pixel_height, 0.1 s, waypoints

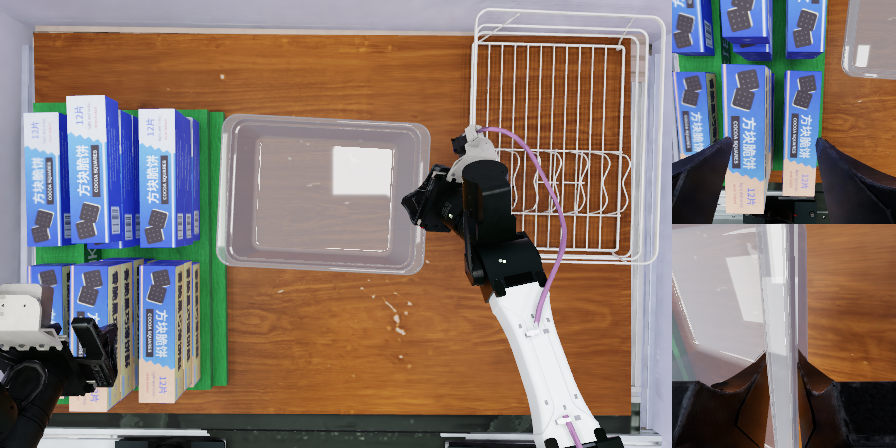R 130 869 28, -40 78 47, 87 48 -5, 16. L -309 635 -138, 0 79 62, 100 0 0, 67. Camera 971, 0 100 -2, 100 0 0

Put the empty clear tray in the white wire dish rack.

R415198121500499499484 L081328337500500500501
